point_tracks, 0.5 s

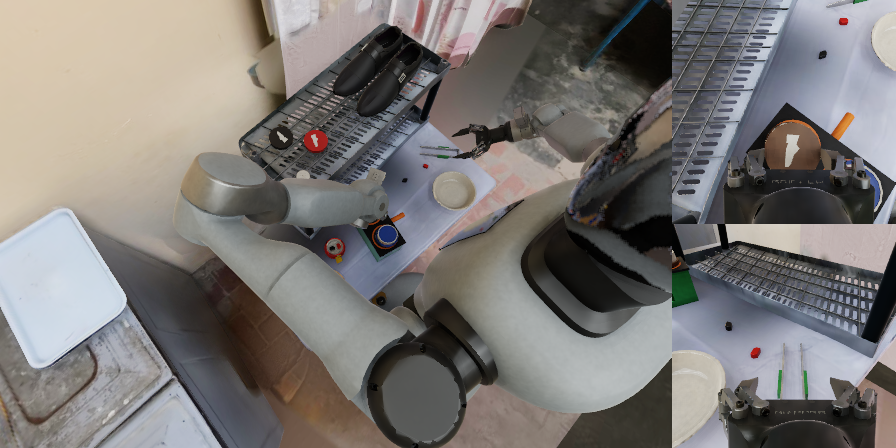R 420 -277 1206, -81 14 56, 8 -94 34, 86. L 102 -44 1037, 14 2 99, 92 37 -14, 67. Camera 1091, 0 -34 -94
0: (489.5, 137.1, 1.139)
1: (454.1, 159.4, 1.188)
2: (453.0, 134.0, 1.225)
10: (367.3, 207.2, 0.918)
11: (382.5, 214.9, 1.031)
12: (356.0, 204.6, 1.043)

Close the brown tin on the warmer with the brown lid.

0: (489.4, 137.1, 1.139)
1: (454.1, 159.4, 1.188)
2: (452.9, 134.0, 1.224)
10: (367.0, 206.2, 0.927)
11: (380.4, 213.3, 1.040)
12: (357.5, 204.4, 1.050)
